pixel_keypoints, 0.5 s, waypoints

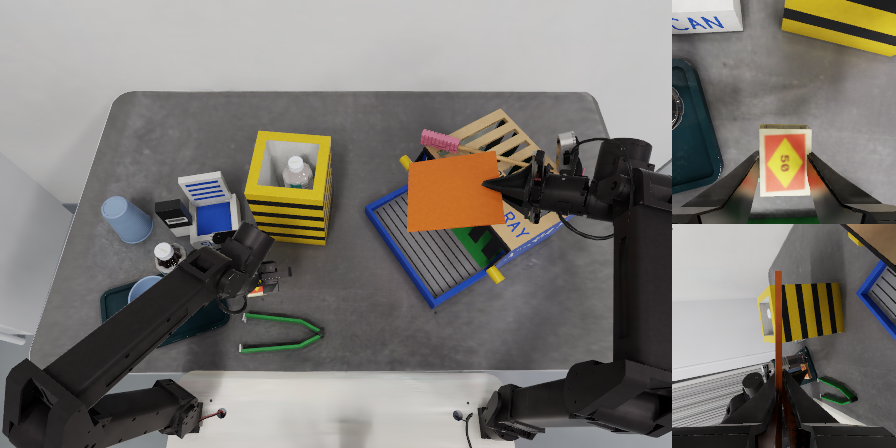R 251 -63 664, -84 -20 51, 33 55 76, 4. L -163 119 825, 3 19 98, 99 -13 -1, 36. Camera 893, 0 -43 -90

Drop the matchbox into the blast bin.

R735461500652438503653449498 L376589379426544373402541393
